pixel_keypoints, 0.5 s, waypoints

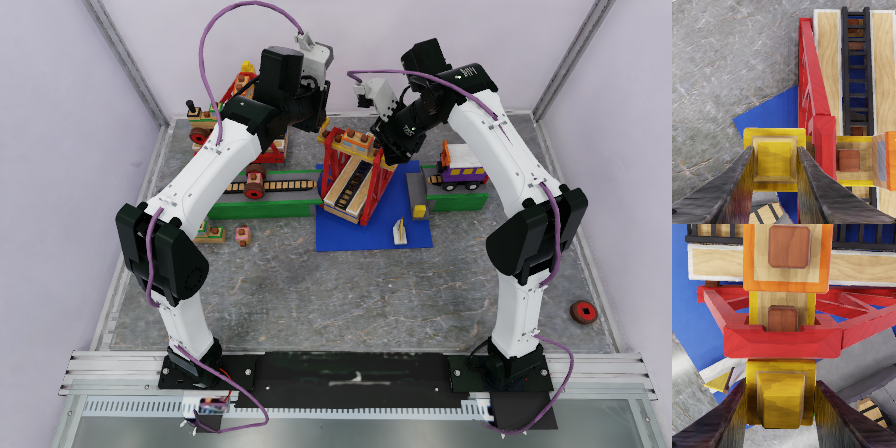R 117 -149 790, -48 18 86, 46 -78 42, 31. L -36 -236 796, 41 -42 81, 88 40 -24, 19. Camera 850, -3 -49 -87

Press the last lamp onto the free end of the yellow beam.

R593363500551406504558387497 L458363514491347513481341508
